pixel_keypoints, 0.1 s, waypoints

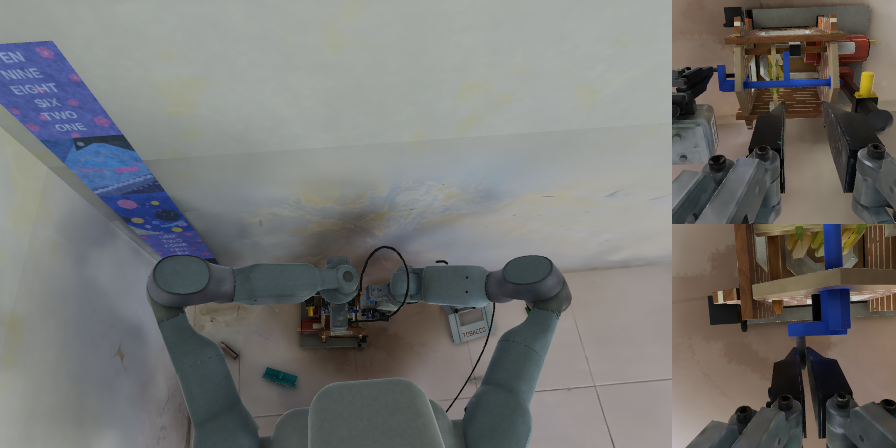R 121 305 1420, -25 48 84, -2 -87 49, 6. L 6 254 1260, 0 40 92, -100 2 0, 22. Camera 1572, -1 -41 -91

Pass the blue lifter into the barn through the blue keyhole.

R549628496536643503536635498 L502614500497630500508629499
